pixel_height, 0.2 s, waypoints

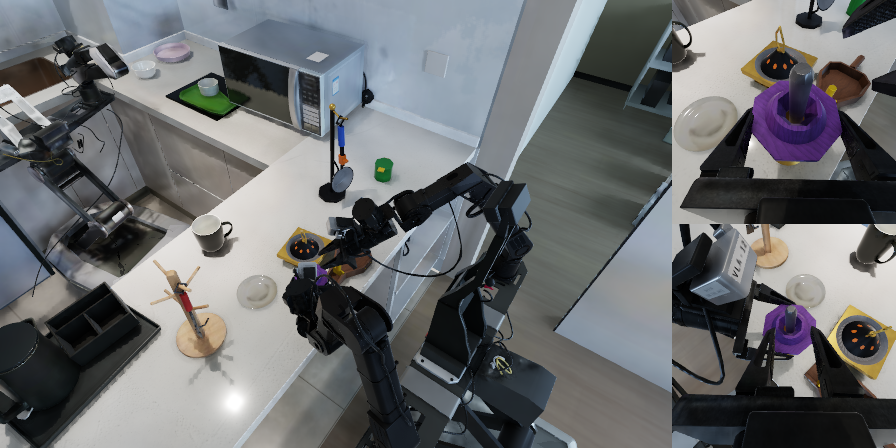R -23 809 638, -82 56 -12, -14 0 99, 37. L -60 881 630, -4 36 93, 100 -1 5, 85. Camera 996, 1 73 69, 100 -1 0

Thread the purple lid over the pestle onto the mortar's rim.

R324260187500500500501 L311283101500499500460
